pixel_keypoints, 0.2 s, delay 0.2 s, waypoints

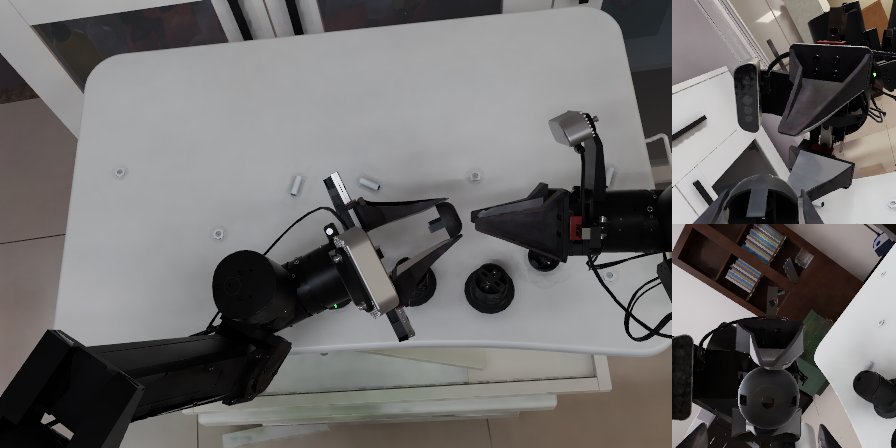R 139 -3 721, -99 0 10, 10 -12 99, 53. L 99 -1 726, 90 -42 -14, 43 90 7, 35. Camera 849, -13 -40 -90

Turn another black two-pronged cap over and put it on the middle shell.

R762495506634500504629485510 L491576500609512499600483502
